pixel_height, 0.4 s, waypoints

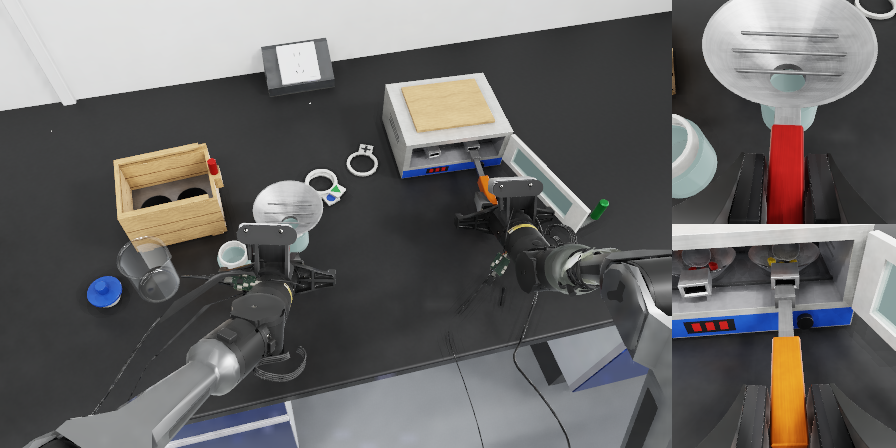R 273 730 556, -9 42 90, 99 -1 11, 17. L -81 684 402, 3 62 78, 100 0 -4, 16. Camera 778, 0 82 57, 100 0 0

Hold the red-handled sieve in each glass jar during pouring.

R489196049500500500486 L283260094500500500484
